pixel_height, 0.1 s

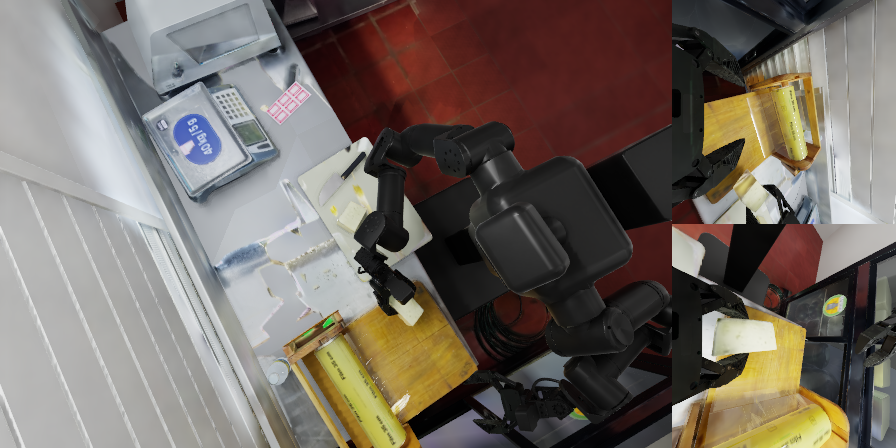R 213 1300 -39, 48 74 -48, -72 1 -70, 61. L 351 1201 -298, -78 60 -16, -22 -3 98, 95. Camera 1454, 0 99 16, 100 0 0

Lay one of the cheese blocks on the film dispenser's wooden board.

R413325140498513499470
